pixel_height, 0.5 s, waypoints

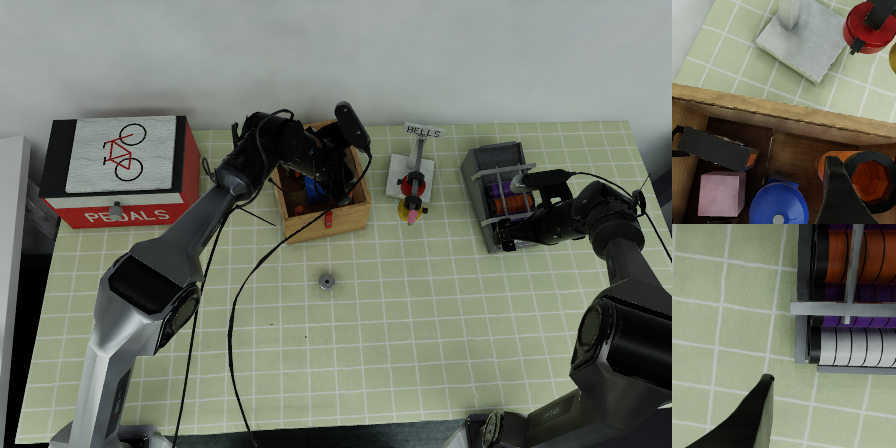R 372 820 361, -8 97 24, 98 4 20, 100. L 46 760 440, 48 85 22, 41 0 -91, 30. Camera 909, 4 91 42, 100 -4 0

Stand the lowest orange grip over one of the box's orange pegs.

R530231088503502497499 L346178144500500500489
